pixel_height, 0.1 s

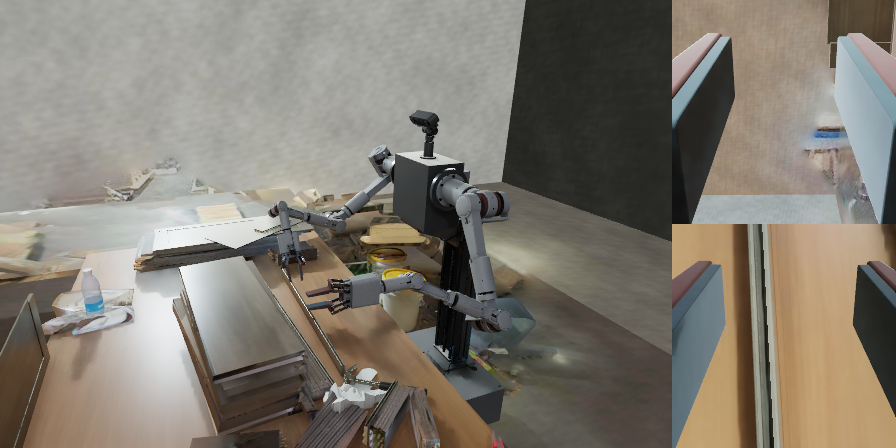R -164 826 1612, 21 80 -57, -95 4 -30, 40. L -64 591 1028, -93 0 -36, 0 100 -1, 31. Base. Head 0 35. Camera 949, 0 34 94, 100 0 0

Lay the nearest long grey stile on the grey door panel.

R301286104495495501499 L312300358500500500501 B500500500 E500499
